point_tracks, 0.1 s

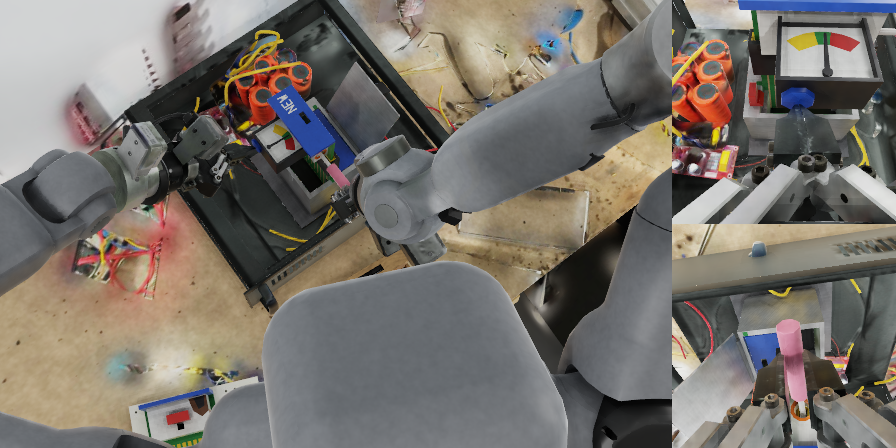R 19 -47 1152, -19 -6 98, -82 56 -12, 13. L -118 -103 1164, 61 -25 75, 59 78 -23, 0. Camera 1293, 0 -28 -96
0: (369.5, 192.2, 1.034)
1: (359.4, 183.2, 1.154)
2: (339.6, 196.7, 1.150)
10: (186.4, 166.6, 1.075)
11: (255.0, 155.2, 1.162)
12: (246.9, 144.4, 1.167)

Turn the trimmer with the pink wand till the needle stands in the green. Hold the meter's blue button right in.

0: (366.1, 194.8, 1.033)
1: (354.0, 187.0, 1.152)
2: (342.2, 195.3, 1.150)
10: (186.3, 166.6, 1.075)
11: (254.9, 155.1, 1.162)
12: (246.8, 144.3, 1.167)
